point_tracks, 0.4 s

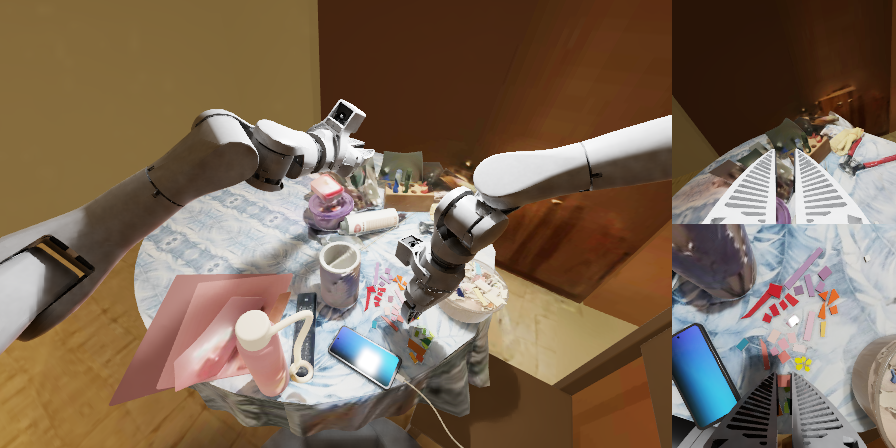R 179 221 650, -5 69 72, 86 -33 38, 16. L 71 -183 668, 49 -25 84, 73 64 -24, 23. Base. Camera 647, 1 -75 -66
0: (425.4, 290.6, 0.563)
1: (404.9, 319.6, 0.643)
2: (416.5, 312.7, 0.657)
10: (341.9, 151.1, 0.568)
11: (371.4, 154.9, 0.663)
12: (358.3, 144.8, 0.673)
base: (0.000, 0.000, 0.000)

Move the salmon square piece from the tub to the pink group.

0: (421.7, 296.8, 0.574)
1: (402.6, 324.4, 0.654)
2: (413.1, 318.0, 0.667)
10: (342.0, 151.2, 0.568)
11: (371.6, 155.0, 0.663)
12: (358.3, 144.9, 0.673)
